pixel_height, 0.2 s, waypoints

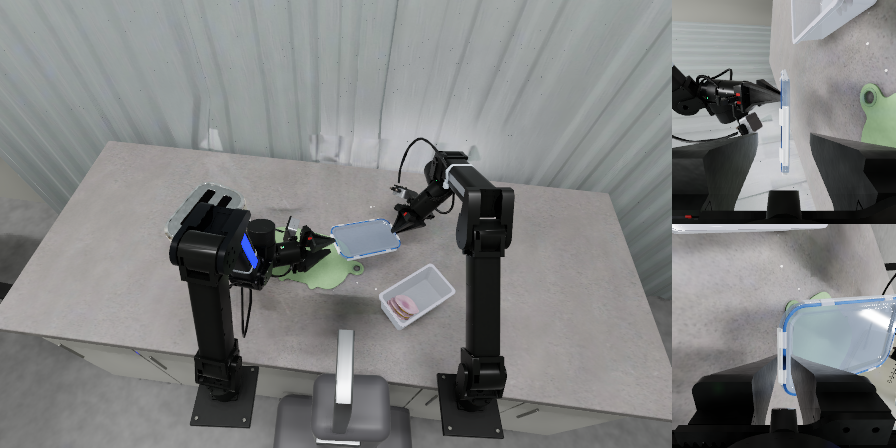R 182 867 577, -59 77 -24, -71 -64 -29, 13. L -2 825 497, 90 25 35, -24 97 -9, 46. Camera 984, 2 82 57, 100 -2 0

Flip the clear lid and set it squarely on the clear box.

R396230117500500500487 L335244156500498500495
